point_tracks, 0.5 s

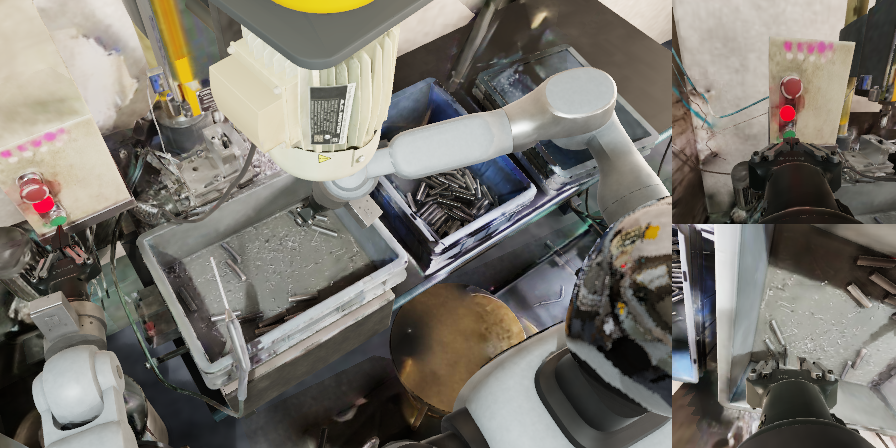R -64 -12 1182, -31 26 92, -68 62 -40, 33. L -435 8 911, -39 -67 63, 92 -34 21, 2. Camera 1031, 0 -54 -84
0: (321.2, 200.7, 1.072)
1: (313.4, 210.2, 1.192)
2: (295.4, 226.0, 1.171)
10: (68.0, 284.7, 0.835)
11: (67.5, 226.5, 0.913)
12: (53.4, 231.3, 0.909)

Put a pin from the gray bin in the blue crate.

0: (321.5, 201.1, 1.078)
1: (314.1, 210.5, 1.199)
2: (296.3, 226.3, 1.178)
10: (67.8, 284.6, 0.835)
11: (67.5, 226.5, 0.914)
12: (53.2, 231.3, 0.909)
